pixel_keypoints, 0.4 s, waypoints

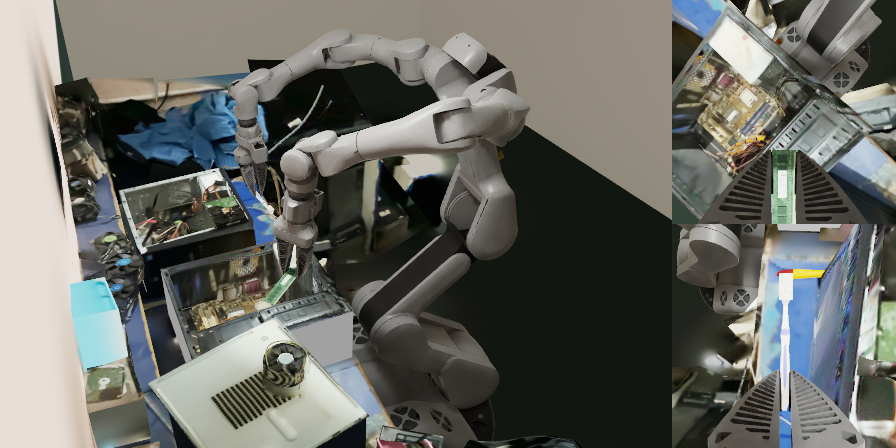R -254 -102 2256, 5 84 54, -89 28 -35, 11. L -106 118 1733, -11 78 62, 90 34 -28, 29. Camera 1343, 0 -83 -56

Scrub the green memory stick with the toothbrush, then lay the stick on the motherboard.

R413387442420441440414443440 L477483538473540541462527540
